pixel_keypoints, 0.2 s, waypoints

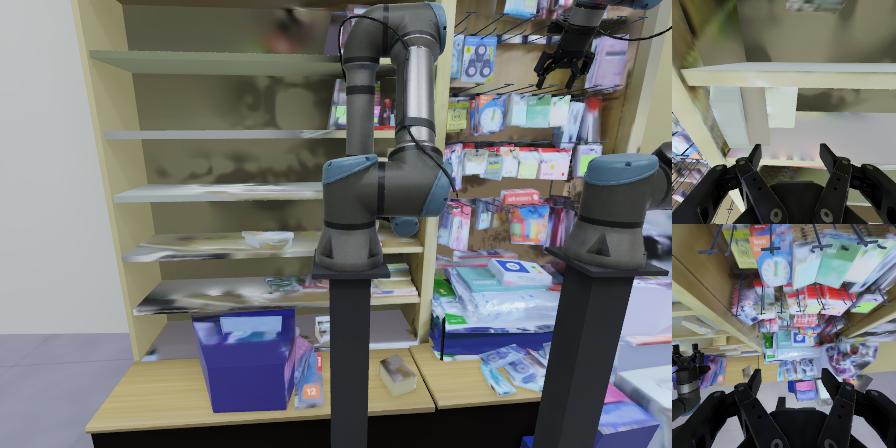R 663 -414 1029, -1 72 69, 100 0 2, 88. L 185 -179 1206, -5 -59 81, -100 3 -4, 87. Camera 887, 0 -97 -25

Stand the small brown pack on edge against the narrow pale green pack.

L543450518519425511550424521
